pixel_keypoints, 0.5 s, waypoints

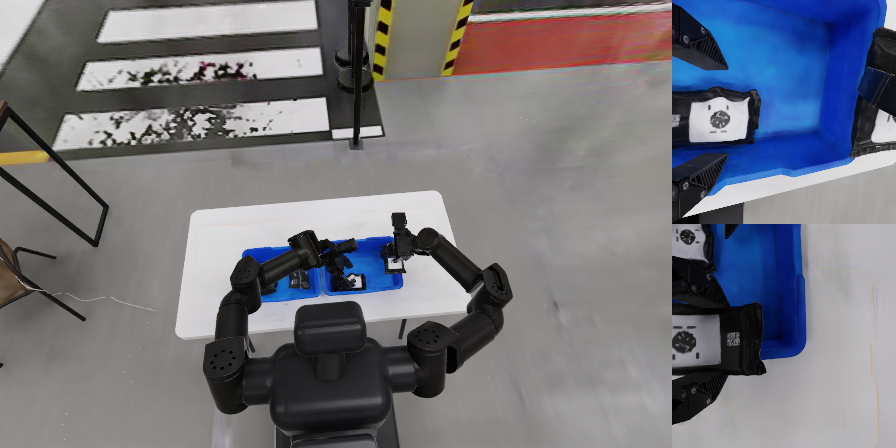R 228 130 1435, 0 27 96, 100 -4 1, 65. L 69 221 1471, 56 54 63, 7 73 -68, 89. Camera 1422, -1 -51 -86

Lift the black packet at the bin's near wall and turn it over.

R561539500551549500562547500 L501565517518602518515565519
